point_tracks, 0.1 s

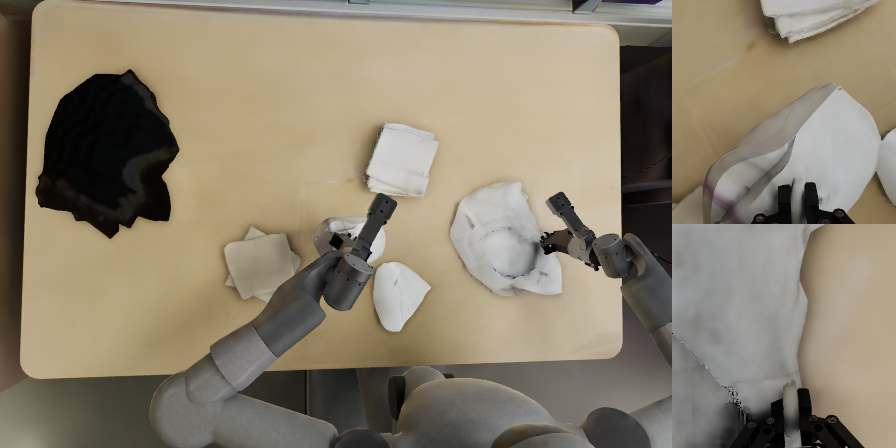R 550 36 1450, -21 -14 97, 84 -53 11, 9. L 34 34 1195, 6 -27 96, 88 47 8, 9. Camera 1403, 11 -3 -99
0: (574.1, 245.8, 1.334)
1: (540.9, 240.6, 1.448)
2: (549.8, 234.7, 1.451)
10: (349.7, 258.0, 1.079)
11: (357.4, 242.9, 1.196)
12: (345.6, 236.7, 1.194)

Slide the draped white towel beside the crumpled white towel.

0: (573.7, 246.9, 1.337)
1: (542.1, 241.1, 1.452)
2: (548.3, 237.0, 1.454)
10: (349.7, 258.0, 1.079)
11: (355.5, 242.0, 1.196)
12: (347.4, 237.7, 1.194)
